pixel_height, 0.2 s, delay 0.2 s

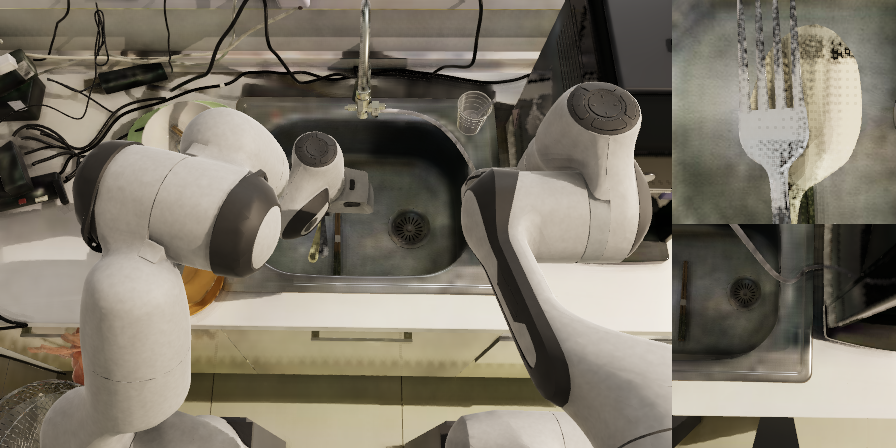R 263 791 349, 3 100 5, 100 -3 0, 78. L -39 1135 501, 1 100 6, 100 -1 -4, 8. Camera 1343, -1 92 38, 100 1 0

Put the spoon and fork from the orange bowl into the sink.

L355222067500501501495
